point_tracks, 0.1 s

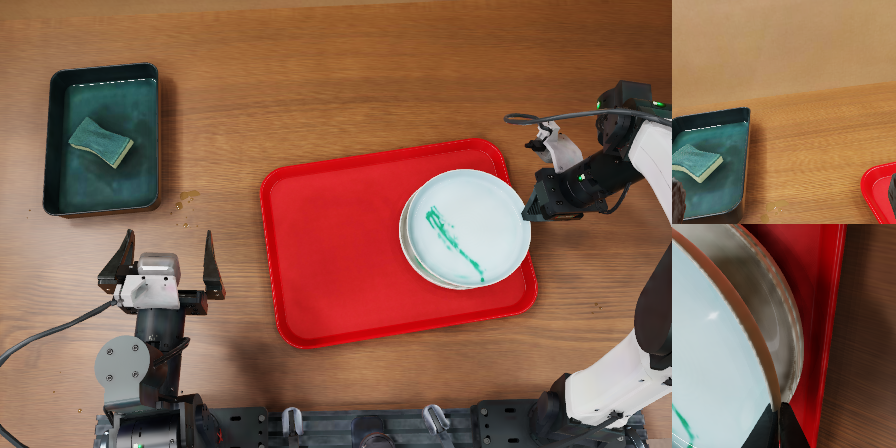R 292 -16 847, -39 35 85, 90 -4 43, 2. L -214 23 731, 0 -92 38, 100 3 7, 97. Camera 888, -1 -30 -95
0: (593.7, 179.7, 0.745)
1: (525.8, 213.3, 0.843)
2: (537.2, 212.7, 0.852)
10: (159.2, 334.9, 0.685)
11: (215.7, 243.0, 0.735)
12: (123.7, 241.0, 0.727)

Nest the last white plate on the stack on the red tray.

0: (592.3, 180.1, 0.747)
1: (525.3, 213.2, 0.846)
2: (535.4, 212.7, 0.854)
10: (159.2, 334.9, 0.685)
11: (215.7, 243.0, 0.735)
12: (123.7, 240.9, 0.727)
